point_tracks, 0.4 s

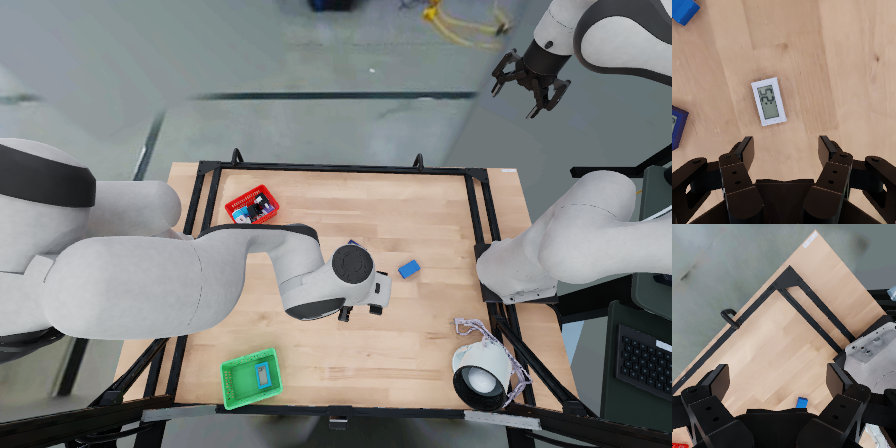R 405 -275 717, -2 41 91, 70 66 -28, 85. L 31 196 822, 1 40 92, -21 90 -39, 59. Camera 930, 2 -41 -91
0: (545.5, 56.9, 0.608)
1: (493.5, 91.6, 0.732)
2: (532.8, 116.7, 0.702)
10: (349.0, 289.1, 0.711)
11: (344.9, 313.6, 0.806)
12: (350.6, 283.9, 0.837)

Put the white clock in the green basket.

0: (545.6, 56.8, 0.607)
1: (493.6, 91.6, 0.732)
2: (532.9, 116.7, 0.702)
10: (360.8, 284.7, 0.732)
11: (356.6, 310.2, 0.825)
12: (357.5, 280.8, 0.857)
